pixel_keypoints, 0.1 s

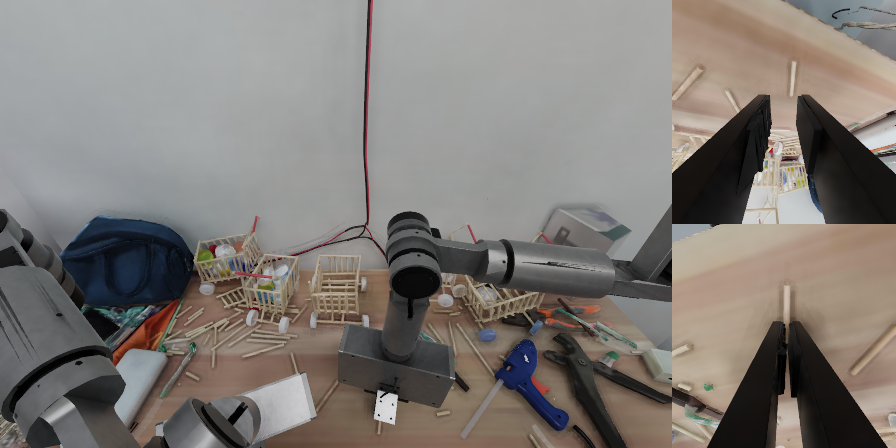R 75 290 470, -2 80 60, -97 -15 18, 3. L -117 266 415, -16 49 86, -94 20 -29, 22. Base. Camera 524, 1 -80 -60

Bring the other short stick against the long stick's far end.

R557709496552769498541764496 L409788500404785501431771498 B500500500
